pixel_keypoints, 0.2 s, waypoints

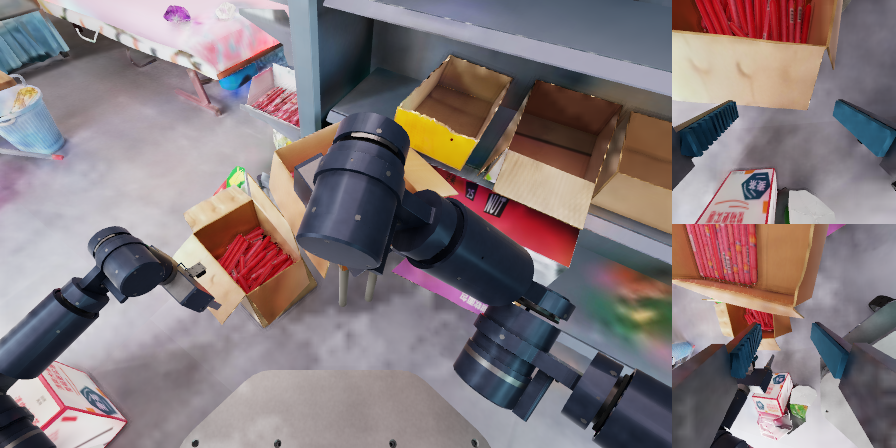R -14 28 555, -14 30 94, 57 81 -17, 47. L -327 173 791, 13 45 88, 78 51 -37, 92. Base. Camera 1063, 0 -60 -80

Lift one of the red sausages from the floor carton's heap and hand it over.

R502490500482502499502545501 L342582500382623502356586498 B510501498
